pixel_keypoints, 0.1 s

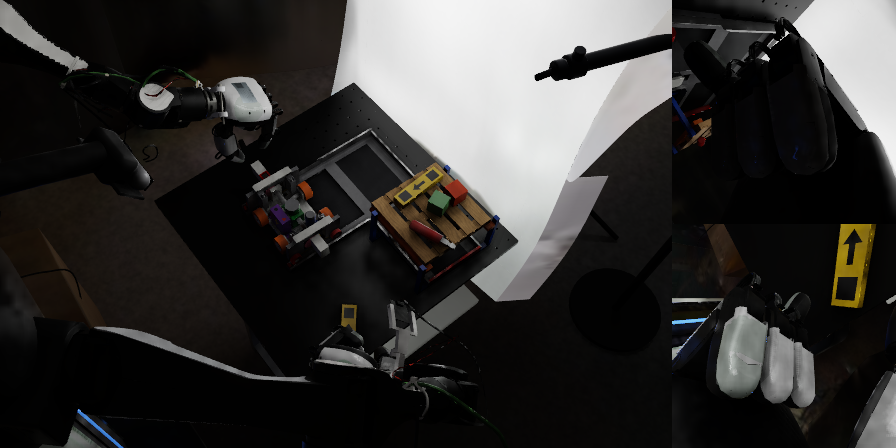R 30 212 1146, 0 18 98, 100 5 -1, 63, tips 34 114 72, 37 27 79, 23 74 6, 39 72 -7, 54 70 -20. L -159 -140 1301, 35 81 47, 81 -51 28, 31, tips 36 -103 74, 36 -45 77, 19 -74 13, 34 -73 -1, 48 -73 -14. Camera 1142, 0 -51 -86

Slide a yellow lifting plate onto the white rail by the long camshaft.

R518692500499685501534688501t500497500i500503500 L390305500429381500403402499t500500500i500499500r500500500
